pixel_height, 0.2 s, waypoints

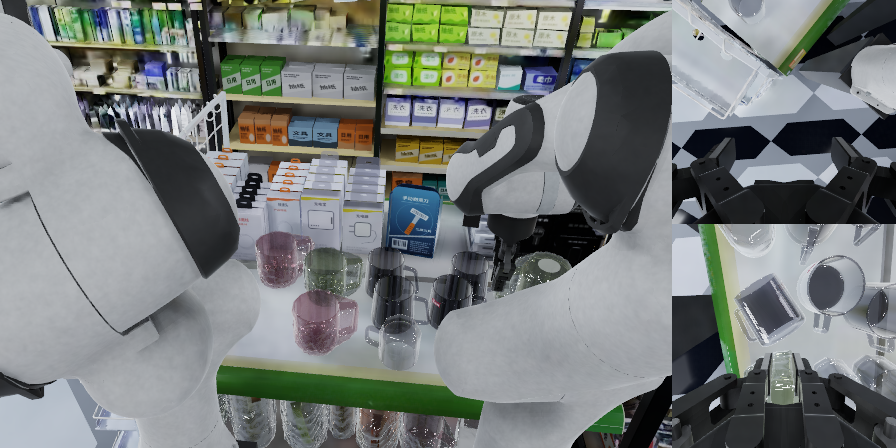R 282 652 763, 0 100 2, 21 -2 98, 17. L -427 432 697, 0 100 0, 55 0 -83, 85. Camera 838, 0 58 82, 100 0 0

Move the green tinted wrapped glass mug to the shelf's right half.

R523286179498500500483 L036189407
